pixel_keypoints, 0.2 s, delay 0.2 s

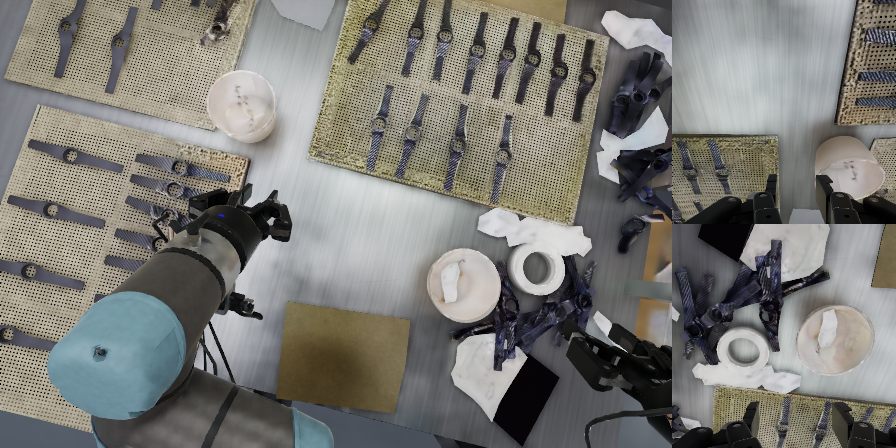R 347 145 429, 0 -29 96, -99 -10 -3, 62. L -116 -43 485, 11 -46 88, -97 -25 -1, 36. Camera 708, 4 -10 -99

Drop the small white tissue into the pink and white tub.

done
